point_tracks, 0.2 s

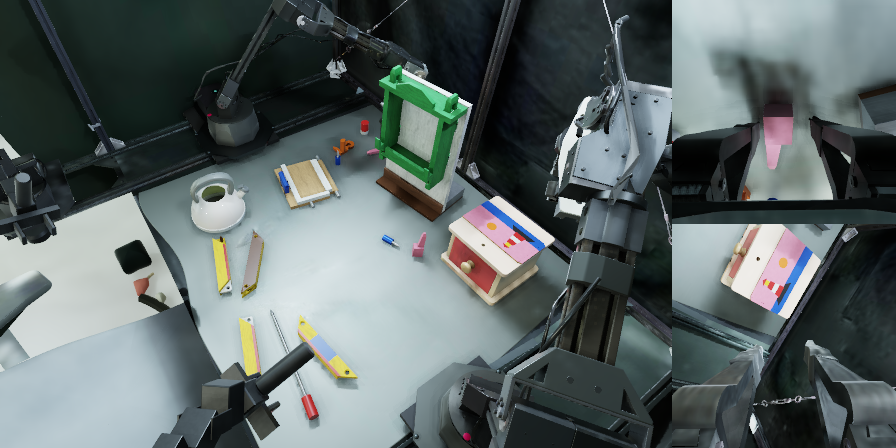R 308 -55 618, 18 26 95, 32 -93 19, 30. L 142 -206 1204, -24 72 65, 42 68 -60, 40. Camera 794, -1 -65 -76
0: (588.4, 148.9, 0.504)
1: (553.0, 201.2, 0.613)
2: (560.9, 168.8, 0.623)
10: (403.1, 108.8, 1.126)
11: (393.6, 154.5, 1.186)
12: (382.9, 141.8, 1.222)

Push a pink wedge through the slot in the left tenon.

0: (588.6, 148.9, 0.504)
1: (552.9, 201.4, 0.613)
2: (560.8, 168.5, 0.623)
10: (402.7, 106.2, 1.123)
11: (394.7, 152.4, 1.183)
12: (383.5, 139.9, 1.220)
